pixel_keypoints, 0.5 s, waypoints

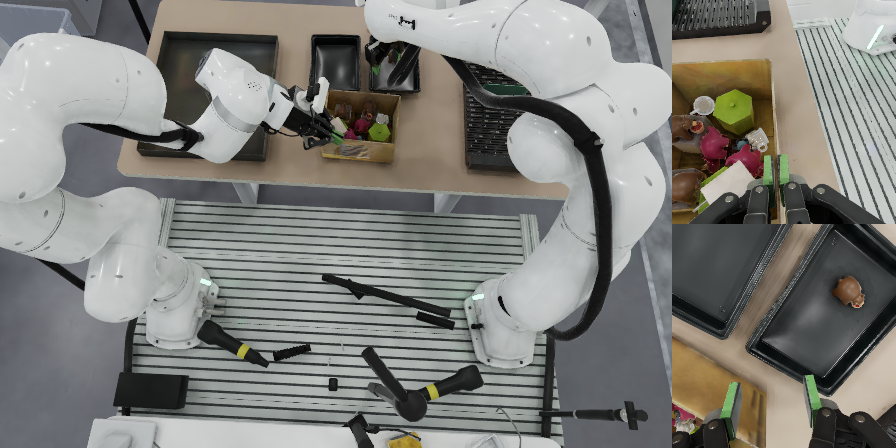R 126 -406 1079, -6 33 94, 82 -52 24, 52. L 3 -207 1026, 76 31 57, -13 93 -34, 3. Camera 988, 0 -34 -94

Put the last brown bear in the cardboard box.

R567189573553254564561229567 L461338500501376501502368499
